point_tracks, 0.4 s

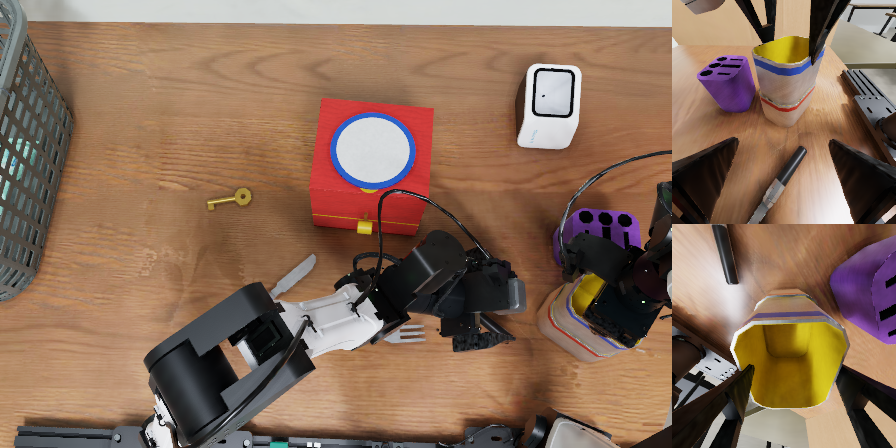R 373 115 765, 7 39 92, 62 -74 27, 76. L 240 116 805, 90 18 40, -3 94 -34, 91. Camera 893, -1 -35 -94
0: (650.1, 282.5, 0.655)
1: (593.0, 336.6, 0.752)
2: (627.8, 281.5, 0.778)
10: (434.4, 294.3, 0.756)
11: (506.5, 344.3, 0.786)
12: (501.2, 267.7, 0.824)

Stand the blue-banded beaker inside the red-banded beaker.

0: (643.0, 283.5, 0.668)
1: (595.9, 326.2, 0.770)
2: (614.7, 294.6, 0.786)
10: (434.3, 294.3, 0.756)
11: (506.6, 344.5, 0.786)
12: (501.3, 267.7, 0.824)
